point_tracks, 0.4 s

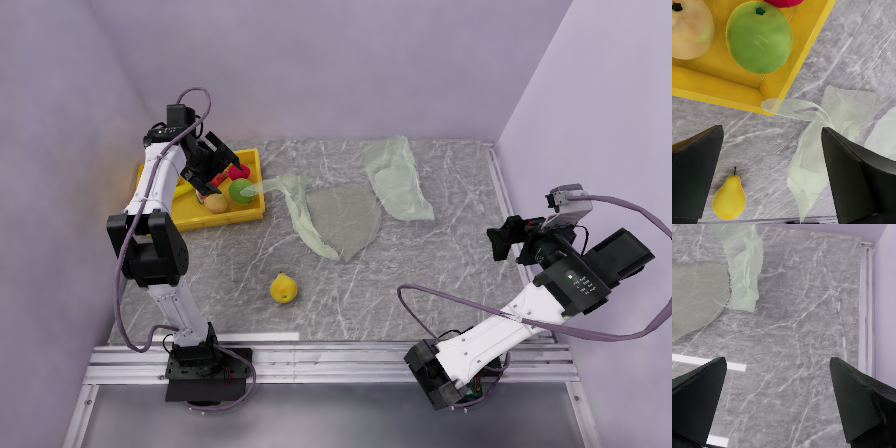R 349 8 713, -17 -64 75, 98 -15 9, 84. L -295 -125 978, 13 7 99, 68 -73 -4, 81. Camera 952, 1 -52 -85
0: (551.2, 273.6, 0.622)
1: (488.7, 232.3, 0.708)
2: (538.7, 224.2, 0.717)
10: (204.9, 167.8, 0.860)
11: (239.2, 163.8, 0.976)
12: (213.9, 191.4, 0.980)

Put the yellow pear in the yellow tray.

0: (551.1, 273.6, 0.622)
1: (488.4, 232.4, 0.708)
2: (538.7, 224.2, 0.717)
10: (214.3, 184.4, 0.803)
11: (248.9, 181.2, 0.922)
12: (217.7, 206.5, 0.922)
